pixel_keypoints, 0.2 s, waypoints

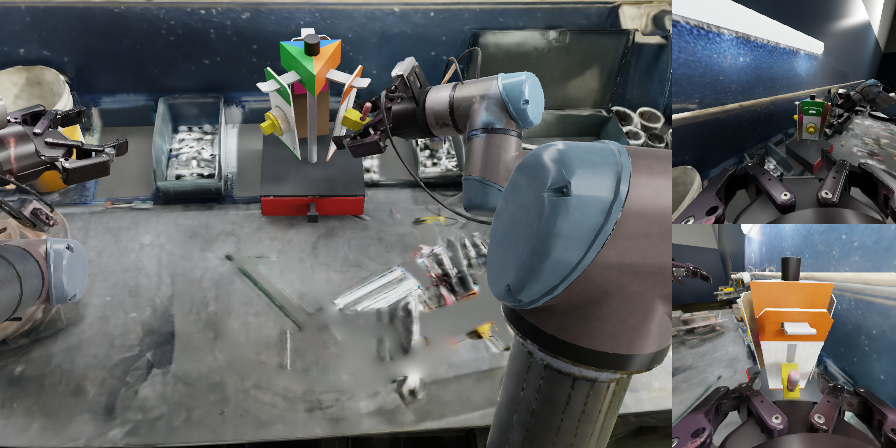R 19 -167 954, -76 0 65, 44 -72 53, 87. L -317 -130 779, 58 -37 73, 77 53 -35, 87. Camera 847, 3 -59 -81

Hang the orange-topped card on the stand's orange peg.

R583340487507386487535322490 L187395500298389499247332501
